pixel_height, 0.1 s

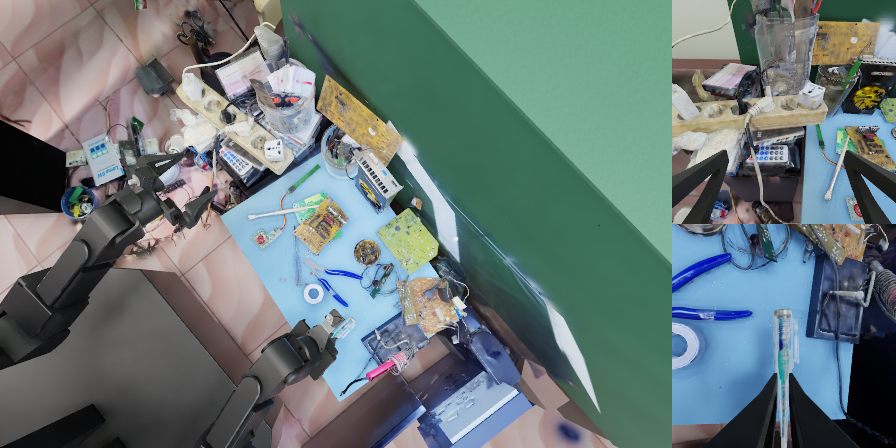R -9 863 -109, 50 86 12, 65 -27 -71, 9. L -273 735 215, 69 34 64, 69 -1 -73, 99. Camera 933, 0 99 16, 100 0 0

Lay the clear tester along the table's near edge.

R324332075501481498491
